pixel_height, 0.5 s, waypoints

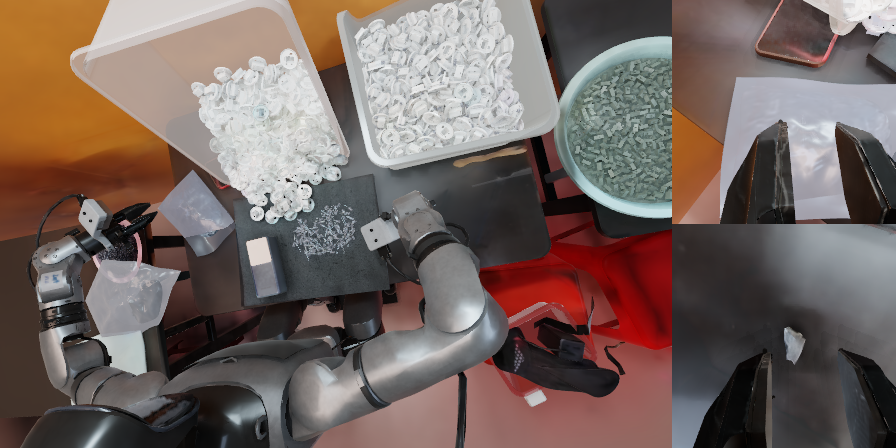R 6 671 18, -1 100 -4, -42 4 91, 29. L -533 581 44, 52 65 56, 74 -1 -67, 20. Camera 696, -21 98 2, 98 21 0

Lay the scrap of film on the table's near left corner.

R411223024499500499501 L149211115500500500499
